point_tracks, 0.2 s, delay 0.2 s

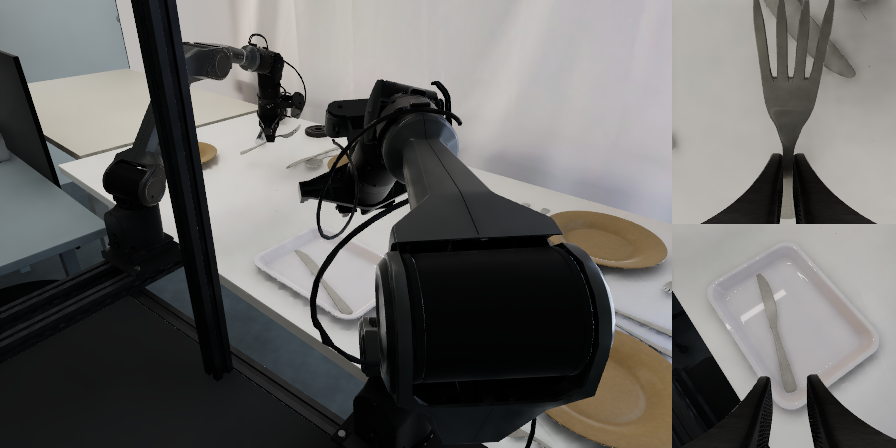R 25 -26 630, -15 33 93, 97 -12 20, 20. L -184 -247 1297, -4 71 70, 6 70 -71, 6. Camera 510, 0 -87 -49
0: (374.3, 166.3, 0.519)
1: (340.1, 207.0, 0.626)
2: (368.5, 203.7, 0.634)
10: (268.4, 98.1, 1.214)
11: (270.8, 139.2, 1.288)
12: (271.2, 134.1, 1.307)

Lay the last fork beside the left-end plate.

0: (374.2, 166.3, 0.519)
1: (340.1, 207.0, 0.626)
2: (368.5, 203.6, 0.634)
10: (257.0, 101.8, 1.261)
11: (255.4, 139.0, 1.342)
12: (257.7, 135.1, 1.356)
